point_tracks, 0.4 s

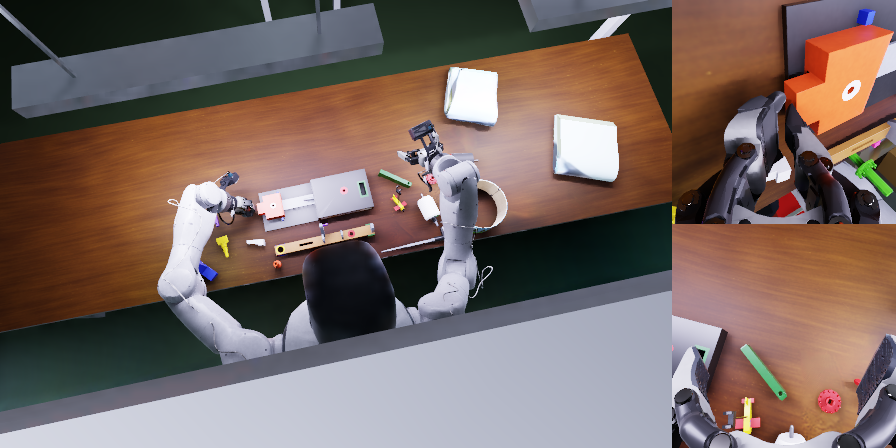R 259 -265 1275, -37 -56 74, 89 -45 10, 121. L -309 -57 1436, 47 11 87, 86 -27 -43, 0. Camera 1425, -1 -23 -97
0: (434.3, 159.9, 1.186)
1: (395.6, 153.2, 1.268)
2: (432.3, 135.0, 1.282)
10: (230.4, 203.6, 1.331)
11: (255.4, 207.8, 1.432)
12: (251.3, 209.4, 1.440)

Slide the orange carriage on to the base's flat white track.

10: (239.2, 203.4, 1.340)
11: (263.6, 207.4, 1.440)
12: (259.5, 209.0, 1.449)
